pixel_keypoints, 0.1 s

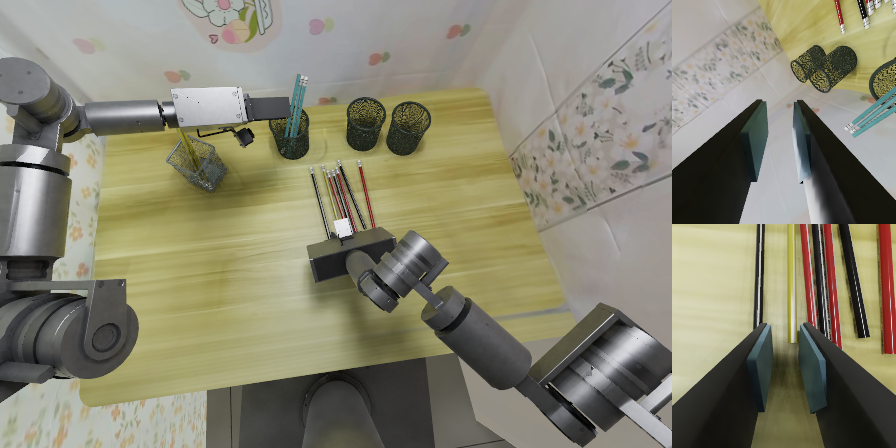R 10 30 643, -16 -20 97, 96 -24 11, 19. L -92 -187 477, 90 -21 38, -42 -23 88, 19. Camera 640, 3 -30 -95

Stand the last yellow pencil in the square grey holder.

R517542501495522501515514502 L365335500441330504447326496
